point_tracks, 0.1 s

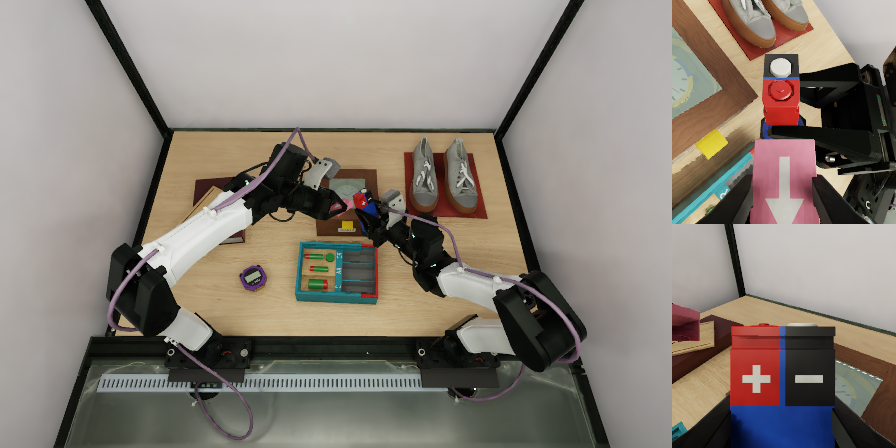R 76 -39 906, -66 -58 47, 75 -53 40, 42. L 5 -42 848, 75 13 65, 61 27 -75, 31. Camera 961, 1 -50 -86
0: (403.2, 237.3, 0.850)
1: (357.7, 214.9, 0.894)
2: (375.6, 201.9, 0.918)
10: (295.7, 196.6, 0.770)
11: (344.8, 208.4, 0.830)
12: (331.5, 203.3, 0.867)

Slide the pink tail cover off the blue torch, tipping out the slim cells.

0: (406.4, 239.0, 0.848)
1: (365.9, 214.6, 0.904)
2: (371.5, 210.0, 0.912)
10: (295.9, 185.4, 0.756)
11: (340.0, 195.8, 0.832)
12: (334.4, 193.4, 0.847)
